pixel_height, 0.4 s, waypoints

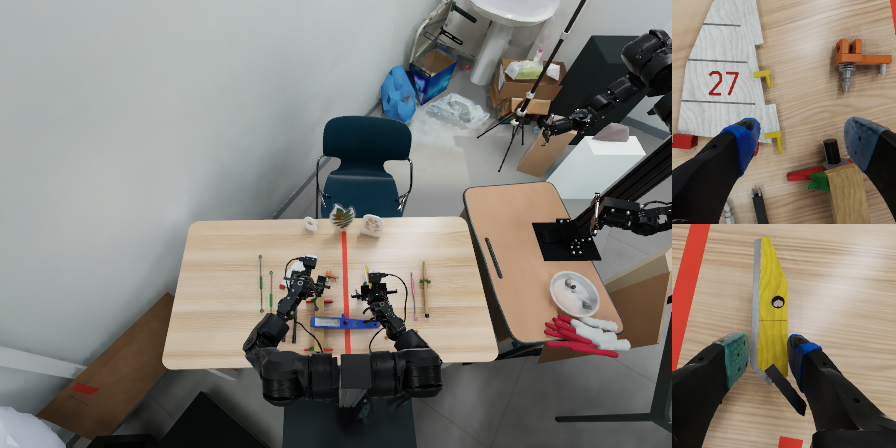R 140 1279 470, -10 67 73, 99 0 13, 23. L -84 1241 470, 10 87 48, 98 0 -20, 56. Camera 1329, 1 87 50, 100 -1 0

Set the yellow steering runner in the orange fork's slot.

R370284079514483491477 L312280086500500500474
